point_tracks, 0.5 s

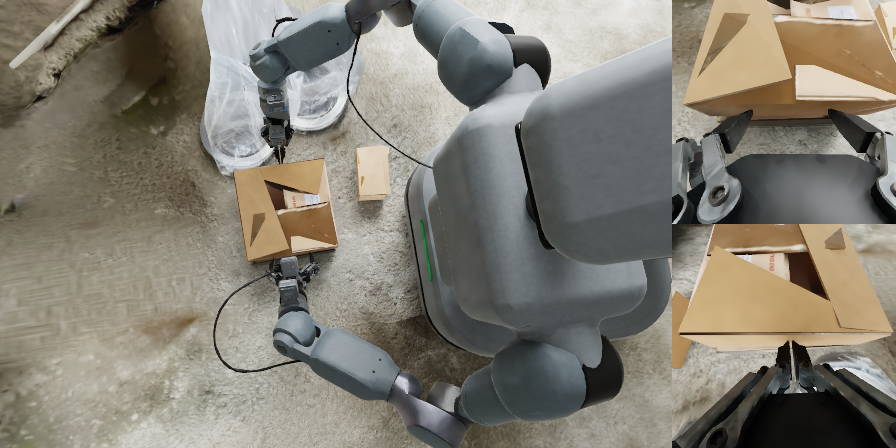R -161 -180 1261, 0 74 68, -98 12 -14, 5. L -125 89 1227, -11 -54 83, 99 -16 2, 100. Camera 1333, 0 -15 -99
0: (277.0, 125.6, 1.180)
1: (285.0, 161.8, 1.262)
2: (276.5, 162.7, 1.259)
10: (293.0, 283.2, 1.127)
11: (312.9, 251.9, 1.229)
12: (271.0, 258.7, 1.226)

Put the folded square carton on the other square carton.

0: (276.1, 129.0, 1.186)
1: (284.9, 165.2, 1.267)
2: (276.4, 166.2, 1.264)
10: (293.9, 280.8, 1.134)
11: (313.5, 249.8, 1.234)
12: (271.9, 256.1, 1.231)
